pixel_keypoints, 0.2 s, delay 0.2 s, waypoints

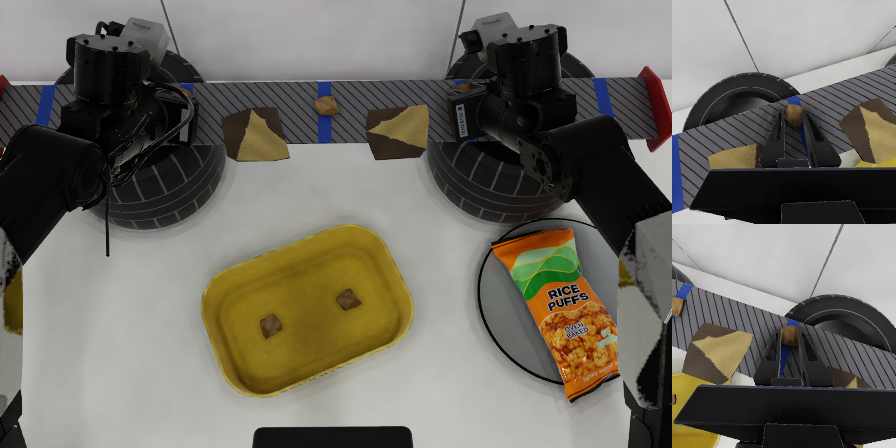R 159 -159 824, -26 -40 88, 94 -31 14, 24. L -192 -152 822, 23 -41 88, 96 26 -13, 27. Camera 851, 0 -42 -91

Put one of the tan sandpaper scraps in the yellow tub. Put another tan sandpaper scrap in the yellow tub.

R679343497623310500638304497 L290413420351365434334358430
